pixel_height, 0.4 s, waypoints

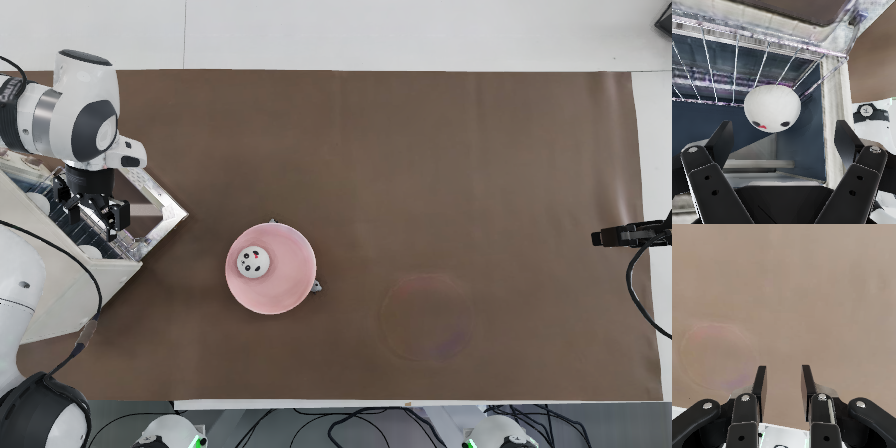R 426 570 40, -15 99 -2, 99 15 8, 29. L -493 734 65, -33 62 -71, 91 0 -42, 82. Camera 879, 0 99 11, 100 0 0

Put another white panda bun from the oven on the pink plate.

R609238309500500500499 L079245119480469506501
